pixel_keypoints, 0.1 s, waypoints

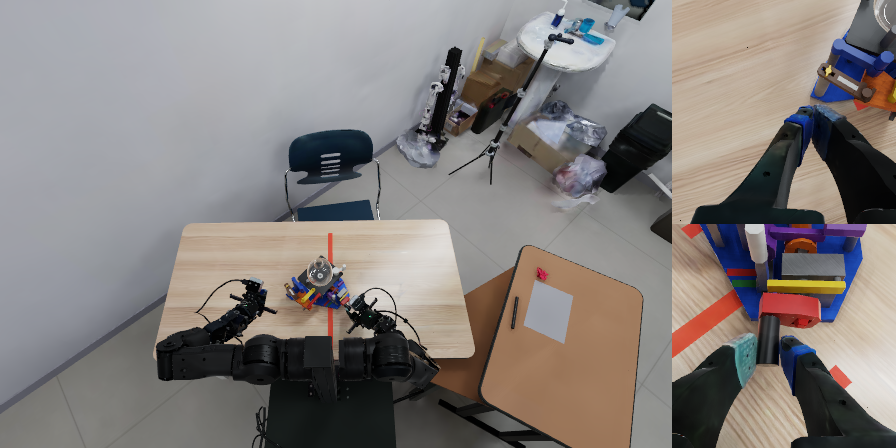R 47 320 1344, -61 -14 78, 66 -64 40, 13. L -245 234 1212, 27 -28 92, 94 29 -18, 0. Camera 1359, -1 -53 -85

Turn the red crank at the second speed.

R535639498511625500515619496 L412627499432602499427600499
